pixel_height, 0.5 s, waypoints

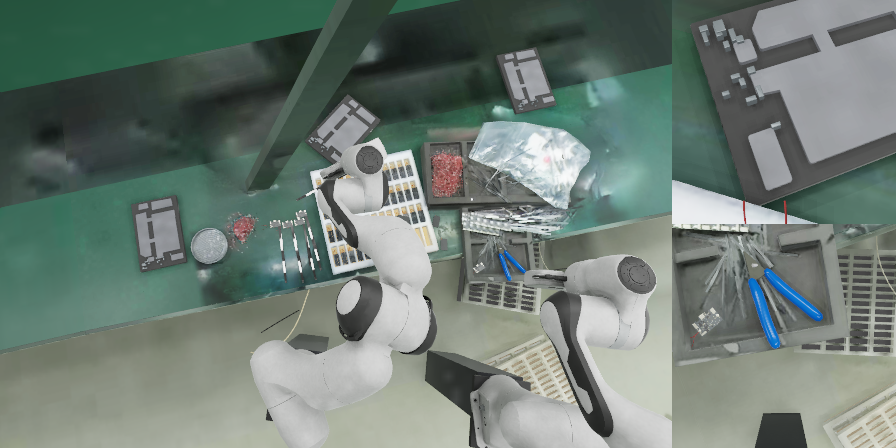R 552 1048 59, 1 100 -1, 99 -1 -12, 78. L 46 1245 446, -15 94 32, 88 -3 48, 21. Camera 1365, 1 98 20, 100 -1 0

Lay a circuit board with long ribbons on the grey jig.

L359116108502545504494
